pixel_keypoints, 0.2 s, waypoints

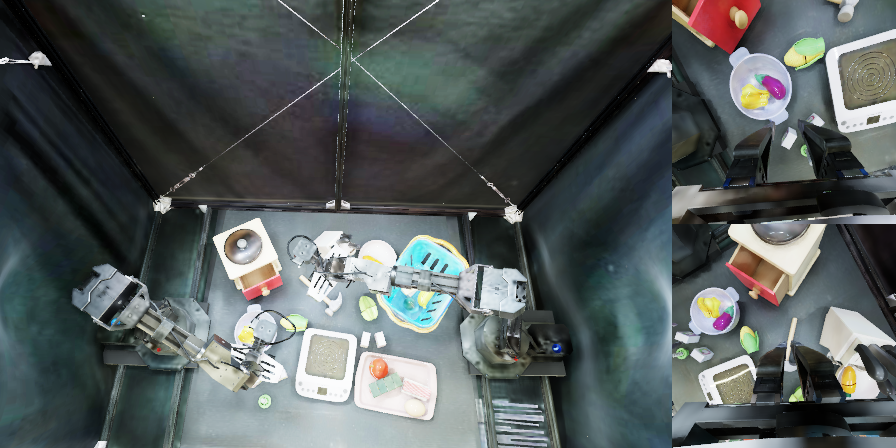R -63 149 1131, -47 18 86, 48 -77 42, 4. L -204 353 1084, 4 9 100, 93 37 -6, 34. Camera 1235, 2 -43 -90

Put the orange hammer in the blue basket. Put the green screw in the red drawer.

R501584497477598495489577504 L412730484433728482414709487
